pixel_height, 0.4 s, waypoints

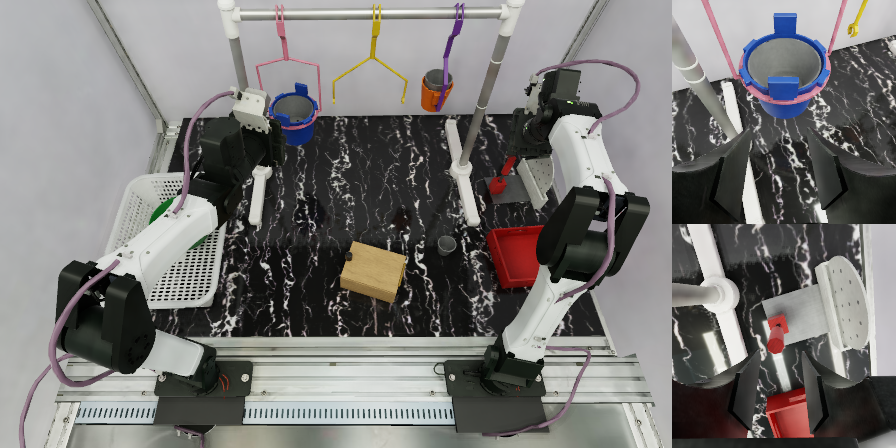R 423 686 600, 14 81 57, 98 -4 -19, 39. L -150 590 574, 32 19 93, 95 1 -32, 51. Camera 850, -2 86 51, 100 2 0

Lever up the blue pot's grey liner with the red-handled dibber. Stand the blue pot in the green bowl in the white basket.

R516151157504496503501 L271135260500500500501
